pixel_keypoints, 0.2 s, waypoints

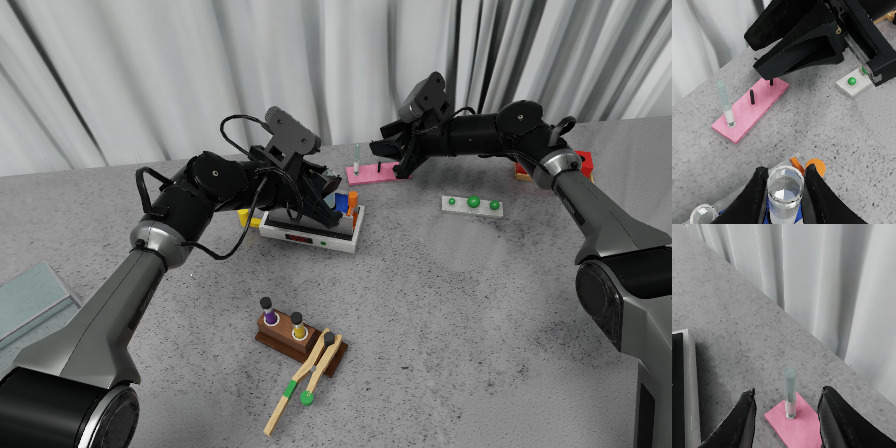R 77 -137 785, -79 -8 61, 48 -70 53, 30. L -13 -66 700, 63 -17 76, 69 58 -44, 17. Camera 657, 0 -60 -80

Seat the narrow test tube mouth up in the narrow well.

R616370500541387502552361498 L431452511496443516486432505
